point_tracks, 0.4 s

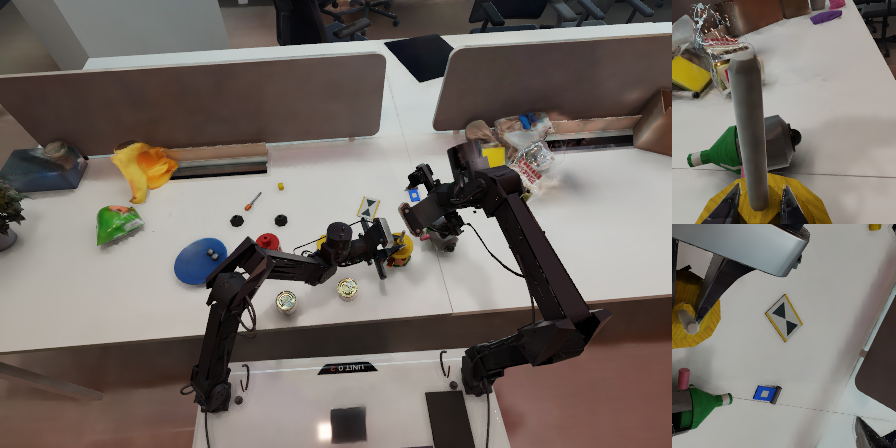R 192 -43 811, -37 11 92, -50 -86 -10, 86. L 166 48 913, 95 -16 27, 27 87 -42, 18. Camera 913, -2 -57 -82
0: (454.3, 195.9, 0.700)
1: (429.9, 225.3, 0.816)
2: (407.8, 185.7, 0.806)
10: (356.7, 250.7, 0.881)
11: (402.2, 248.8, 0.905)
12: (397.2, 235.8, 0.921)

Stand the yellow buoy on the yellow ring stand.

0: (449.5, 218.3, 0.721)
1: (428.6, 260.7, 0.808)
2: (396.3, 226.8, 0.811)
10: (345.4, 259.3, 0.844)
11: (395.3, 259.0, 0.843)
12: (394.7, 250.8, 0.842)
